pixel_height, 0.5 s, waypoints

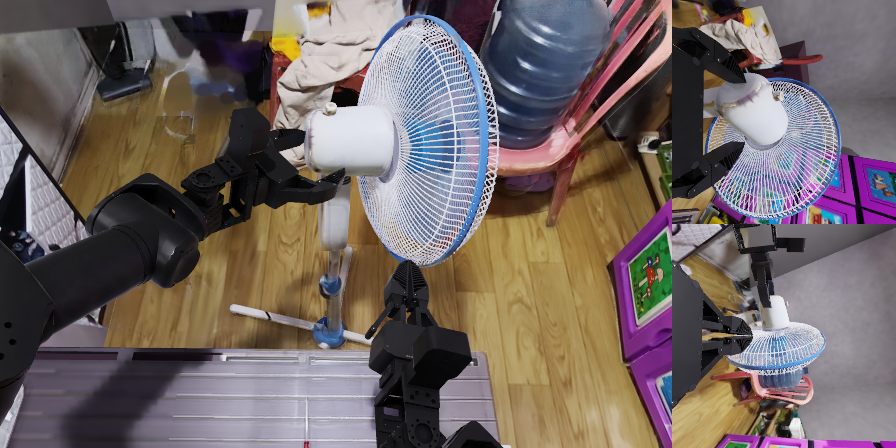R 107 627 341, 7 12 99, 97 24 -10, 0. L 1 634 561, 74 26 62, 64 0 -77, 94. Camera 902, 1 83 56, 100 -2 0

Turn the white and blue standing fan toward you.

R396275275500507499500 L327152267500505500500
